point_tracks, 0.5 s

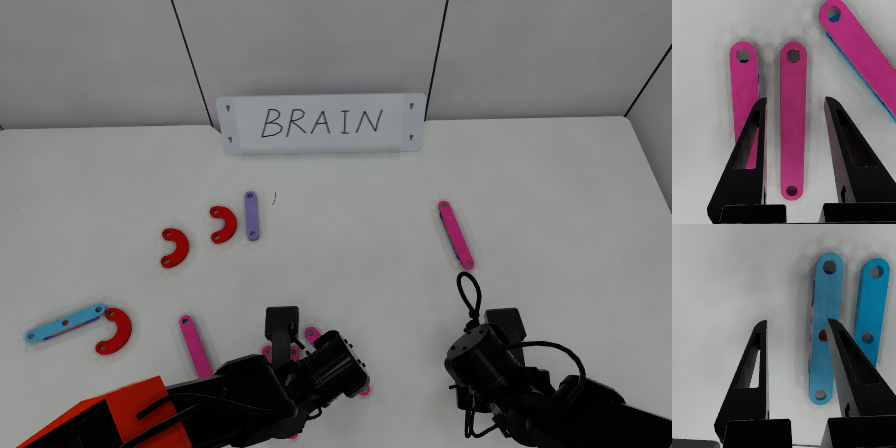R 211 214 782, -4 1 100, 100 -7 4, 35. L -65 213 795, 0 0 100, 100 -3 0, 35. Camera 847, -1 -48 -87
0: (518.6, 404.8, 0.663)
1: (467.4, 379.3, 0.781)
2: (506.3, 375.9, 0.784)
10: (282.5, 401.2, 0.675)
11: (309.9, 373.6, 0.795)
12: (271.0, 375.0, 0.795)

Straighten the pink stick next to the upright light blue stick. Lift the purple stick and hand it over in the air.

0: (439.5, 384.9, 0.655)
1: (386.8, 376.9, 0.765)
2: (421.4, 357.0, 0.778)
10: (253.4, 312.4, 0.724)
11: (277.9, 283.4, 0.843)
12: (240.5, 287.4, 0.840)
